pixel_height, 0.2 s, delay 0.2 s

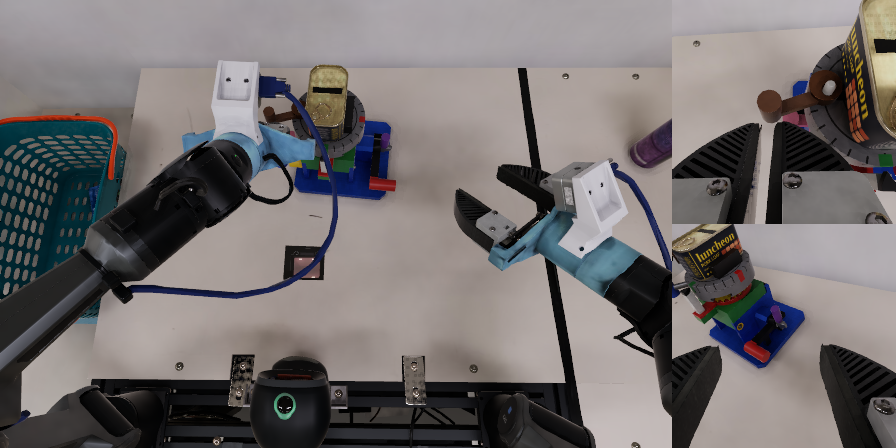R 192 491 197, -54 44 72, 84 19 52, 68. L -107 512 296, 6 74 67, 100 -1 -8, 8. Camera 685, -1 96 29, 100 1 0

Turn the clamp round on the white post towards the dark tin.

R485188193500500500501 L267129175501501501499
